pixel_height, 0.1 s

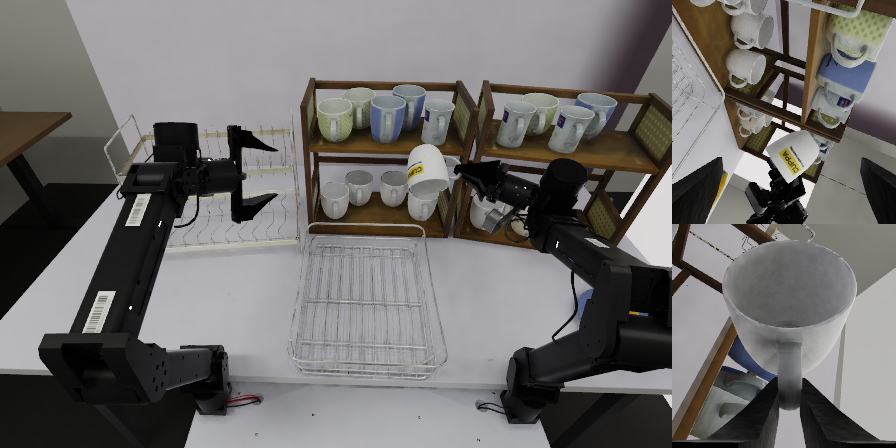R 258 402 647, -84 -10 54, -24 -82 -52, 13. L -124 374 593, 72 32 61, 6 -91 41, 87. Camera 704, 0 65 76, 100 0 0

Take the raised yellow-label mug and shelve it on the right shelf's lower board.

R476184269458507518487 L260173324531495535501
